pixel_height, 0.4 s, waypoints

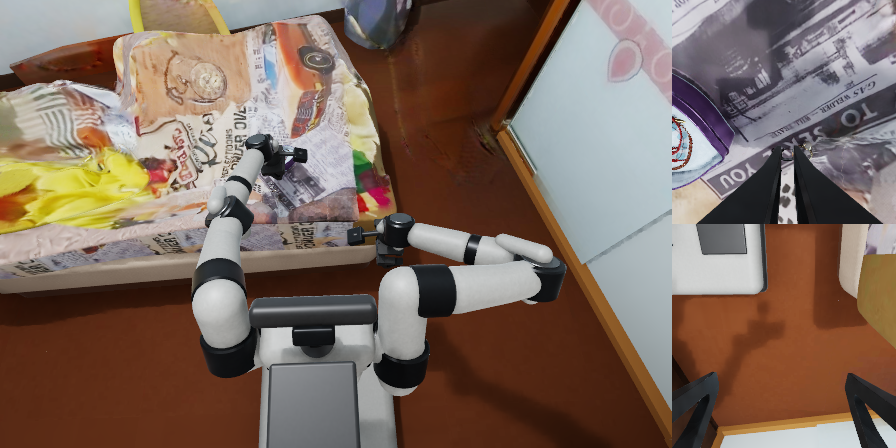R 142 1053 454, 0 100 -4, -1 4 100, 89. L -181 1112 740, 11 99 -4, 7 -5 -100, 9. Camera 1171, 0 89 46, 100 0 0

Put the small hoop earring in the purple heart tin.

R386251118500500500501 L279162080532501507497
